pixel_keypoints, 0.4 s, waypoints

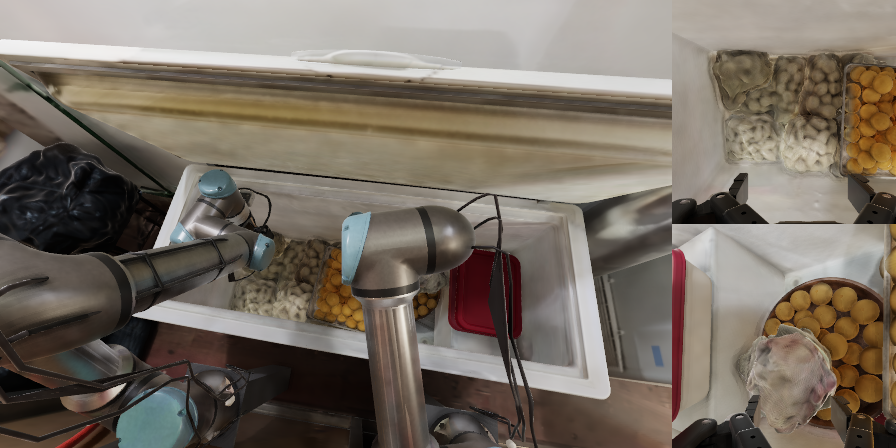R 238 141 1143, 57 47 67, -79 9 61, 64. L -259 61 952, 5 50 86, 98 13 -13, 88. Camera 1456, -7 -37 -92

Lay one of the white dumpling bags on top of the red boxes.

R548536500574555498552556503 L401500502429532502400525501
